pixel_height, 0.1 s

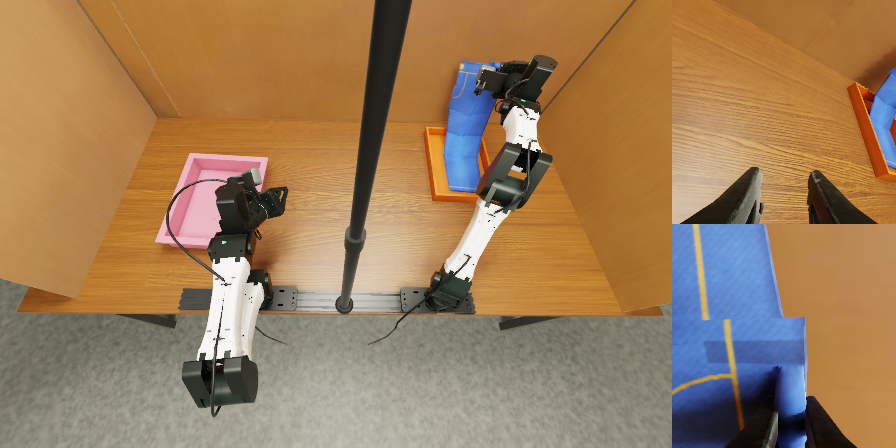R 520 533 819, 5 13 99, 1 -99 13, 12. L -141 638 427, 42 37 83, 79 -59 -14, 25. Camera 854, 1 89 46, 100 -2 0

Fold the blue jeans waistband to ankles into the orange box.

R497066314502499500488 L281192216500500500501
